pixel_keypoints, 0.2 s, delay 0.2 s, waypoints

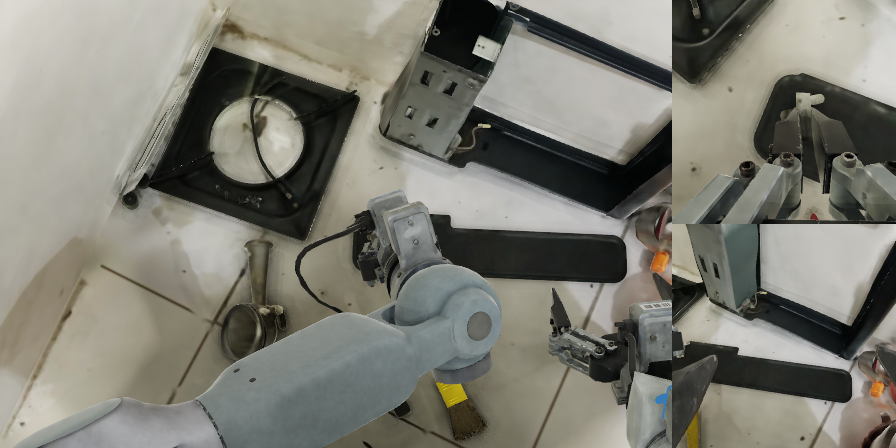R 266 58 974, -11 -63 77, 99 -15 1, 101. L 53 12 1187, -17 -25 95, 94 -32 9, 8. Camera 1188, 0 -27 -96

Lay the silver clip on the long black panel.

L567562510550516508536523509
